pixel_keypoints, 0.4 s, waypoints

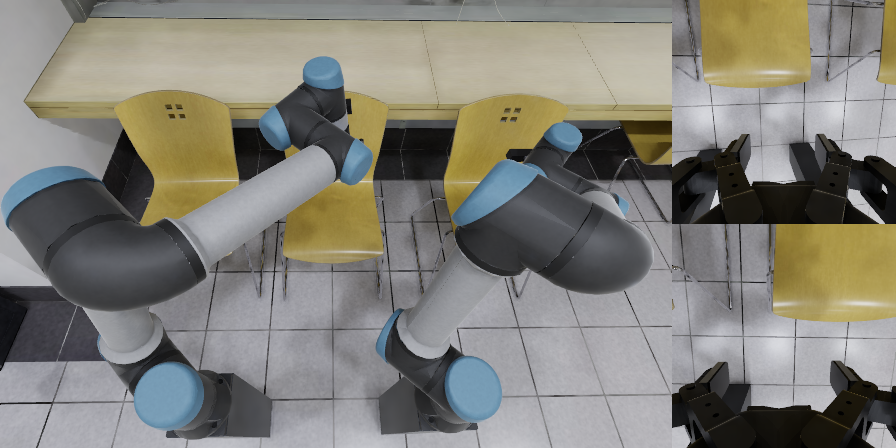R 516 -62 1074, -3 48 87, 100 -2 4, 85. L 9 -144 930, 12 51 85, 99 -7 -10, 56. Camera 988, 2 -52 -86

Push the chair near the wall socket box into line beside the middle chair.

R689424479650462481687461481 L498368500519416499488420500
